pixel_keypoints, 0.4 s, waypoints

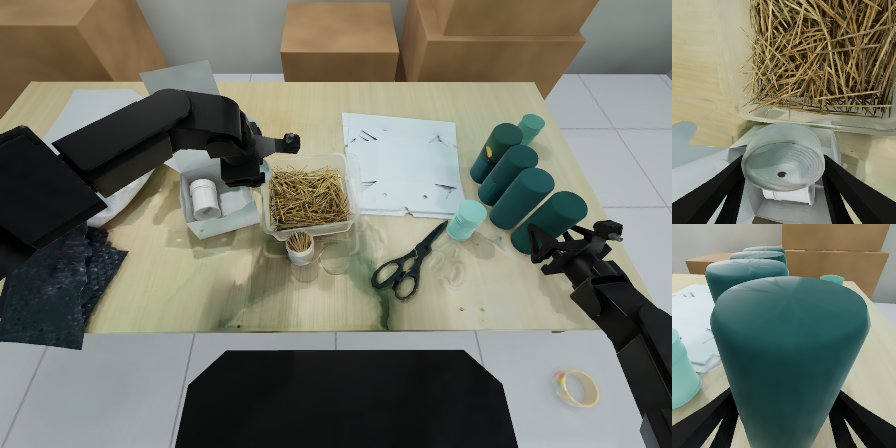R 438 7 617, -14 -72 68, 99 -12 8, 65. L -164 -107 598, 3 21 98, 12 97 -21, 57. Base. Camera 612, 1 -50 -86

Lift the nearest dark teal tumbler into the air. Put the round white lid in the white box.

R751578500694509501727502499 L359383545390440544381397533 B500500500
